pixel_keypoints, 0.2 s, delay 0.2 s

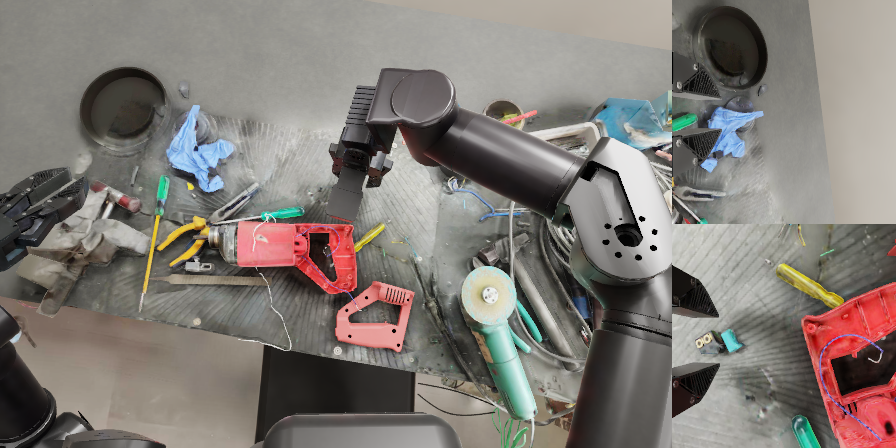R 41 -90 853, -1 18 98, -96 -29 5, 42. L -400 -64 670, 39 -59 71, 89 45 -12, 27. Camera 866, 0 -19 -98

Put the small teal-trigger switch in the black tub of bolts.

R523407536536443531504431531 L165508500250446501227428500
